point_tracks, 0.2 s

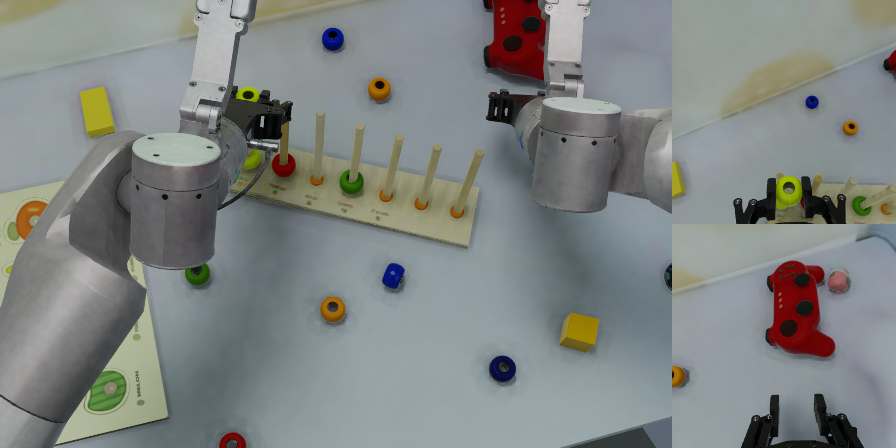R 202 -133 899, 6 -32 95, 100 7 -4, 33. L -87 -120 814, 10 -42 90, 99 15 -4, 24. Camera 842, 0 -41 -91
0: (543.6, 123.0, 0.785)
1: (498.9, 98.9, 0.900)
2: (548.4, 102.1, 0.898)
10: (218.9, 140.6, 0.705)
11: (269.3, 103.9, 0.813)
12: (224.5, 97.2, 0.815)

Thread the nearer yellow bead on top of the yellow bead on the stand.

0: (543.4, 122.9, 0.785)
1: (499.1, 98.9, 0.900)
2: (547.9, 102.1, 0.898)
10: (217.3, 131.0, 0.710)
11: (264.7, 95.0, 0.817)
12: (226.3, 89.3, 0.819)
